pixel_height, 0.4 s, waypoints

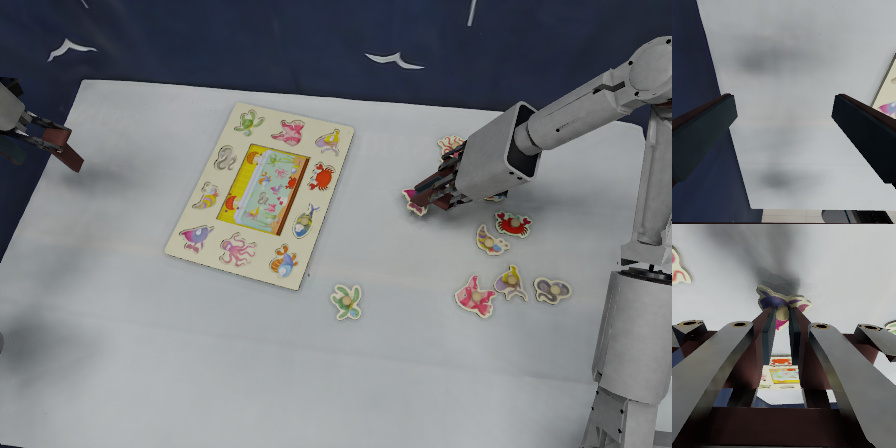R 100 533 278, -42 90 15, -35 -1 -94, 12. L -430 474 312, -1 100 1, 99 1 -16, 78. Camera 585, -5 91 40, 100 5 0

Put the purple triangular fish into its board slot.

R309215060500488501488 L053162110500500500500
